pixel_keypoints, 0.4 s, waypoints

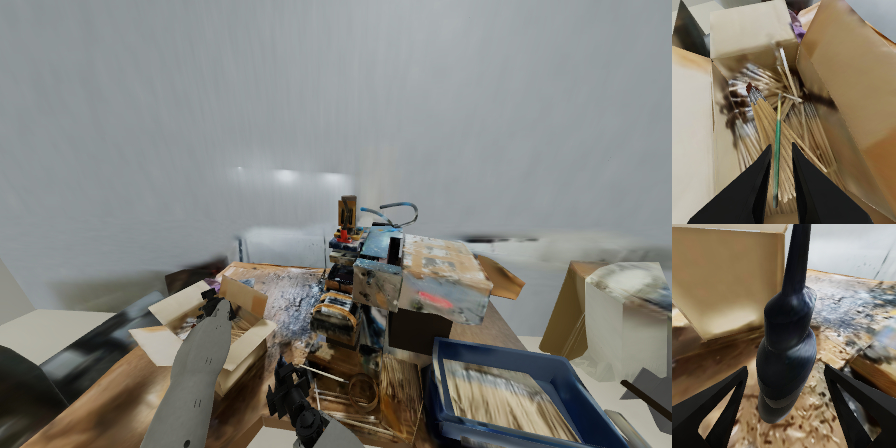R -184 541 655, -57 3 82, 80 -20 56, 89. L -447 365 709, -44 51 74, 74 -25 62, 24. Base. Camera 786, 0 -94 -33

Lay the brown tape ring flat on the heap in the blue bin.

R464782448434755457462725453 L382633457392634470375645462 B500500500
